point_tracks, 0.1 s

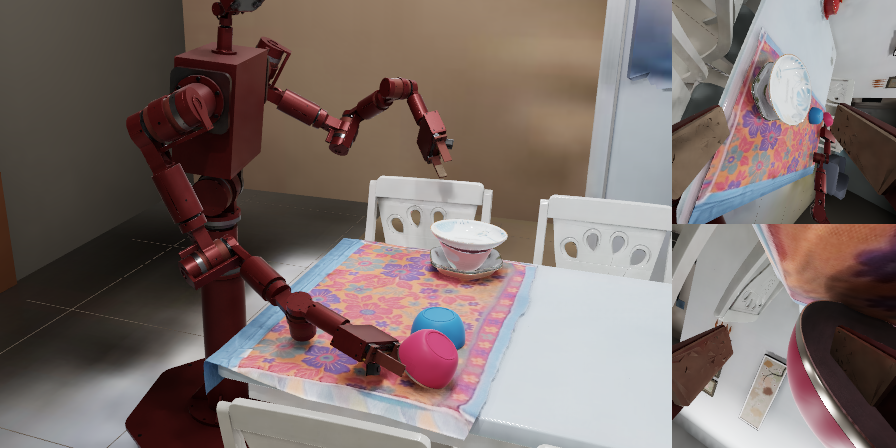R 140 280 1562, 77 39 -50, 51 10 86, 74. L 306 -166 2262, 30 84 -45, 5 -48 -87, 73. Base. Head -31 53. Camera 863, 0 -94 -34
0: (359.2, 338.9, 1.622)
1: (396.9, 368.6, 1.522)
2: (417.4, 365.9, 1.602)
10: (429.1, 132.1, 2.316)
11: (446.9, 156.4, 2.222)
12: (441.3, 174.4, 2.303)
base: (0.000, 0.000, 0.000)
head: (-0.534, 0.920)

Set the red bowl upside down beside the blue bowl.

0: (359.5, 337.4, 1.624)
1: (396.1, 370.0, 1.525)
2: (417.1, 365.5, 1.605)
10: (429.0, 132.2, 2.316)
11: (446.9, 156.4, 2.221)
12: (441.3, 174.5, 2.303)
head: (-0.533, 0.919)
